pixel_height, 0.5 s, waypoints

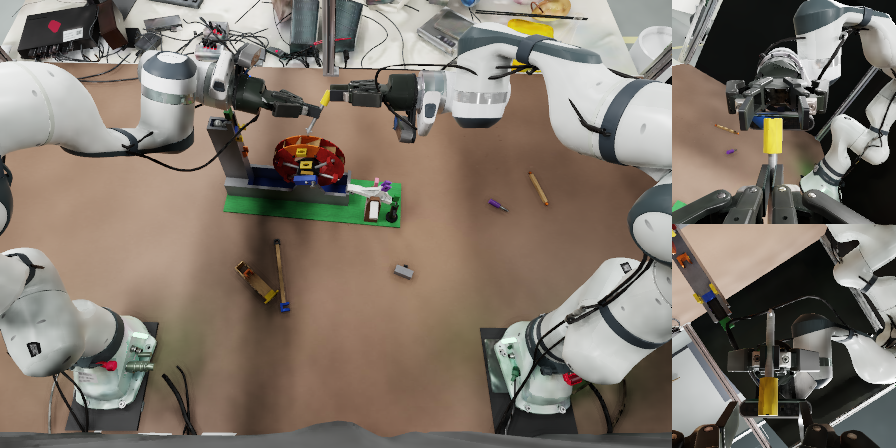R 10 643 628, -100 2 0, -1 -54 -84, 51. L -33 678 607, 97 19 -14, -1 -54 -84, 7. Camera 1092, 2 90 45, 100 -2 0

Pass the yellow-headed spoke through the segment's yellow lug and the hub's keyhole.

R335092450500500500457 L314111414500500500493
